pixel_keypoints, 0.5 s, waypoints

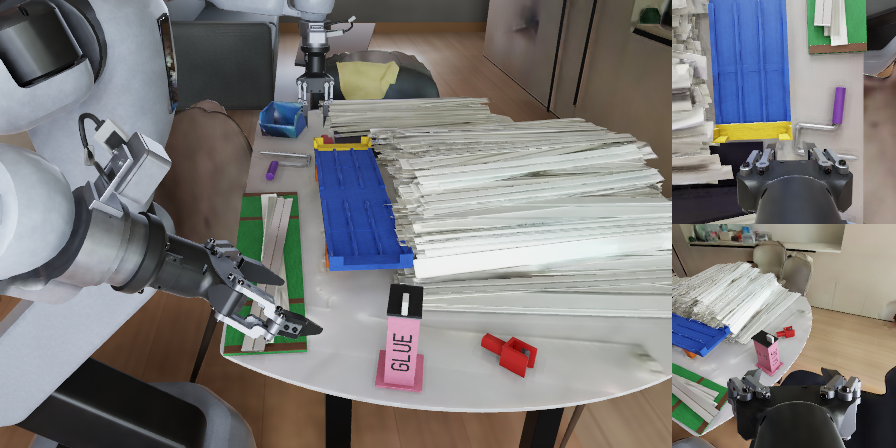R -39 83 611, 70 33 64, 48 44 -76, 90. L -51 -250 1477, -1 90 43, -100 1 -6, 39. Camera 604, 1 -88 -48

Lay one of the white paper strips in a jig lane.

L464310374449392371479392370
